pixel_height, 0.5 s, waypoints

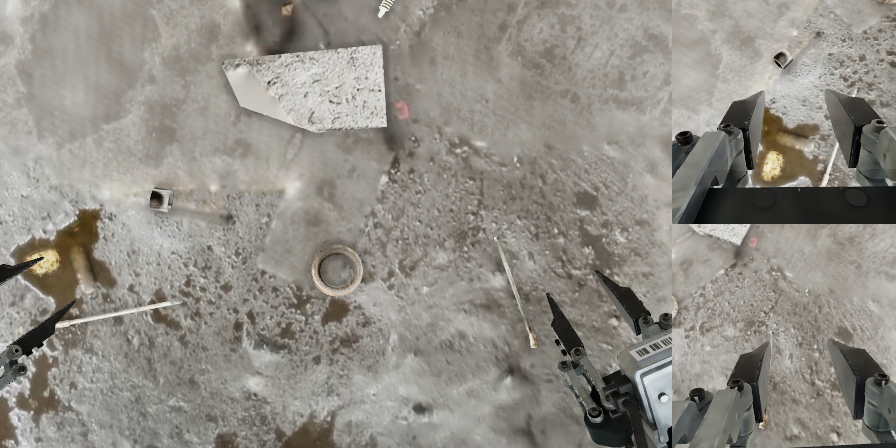R 166 597 -93, -27 78 57, 89 -2 45, 39. L -237 587 -89, 50 76 41, 56 7 -83, 39. Camera 704, -3 100 -7, 100 3 0

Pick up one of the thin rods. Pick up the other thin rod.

R530321030487483495477 L073321030486544512477
